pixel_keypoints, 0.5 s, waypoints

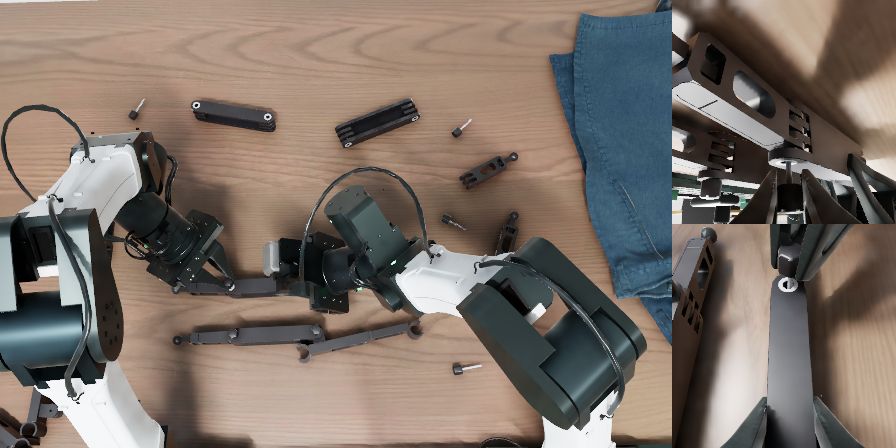R -74 85 905, -80 24 56, -5 -94 33, 19. L -153 76 885, 53 57 62, 54 -79 27, 12. Camera 907, -2 -34 -94

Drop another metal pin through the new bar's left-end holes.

R517565500448607501447574499 L329509515396573510384597511
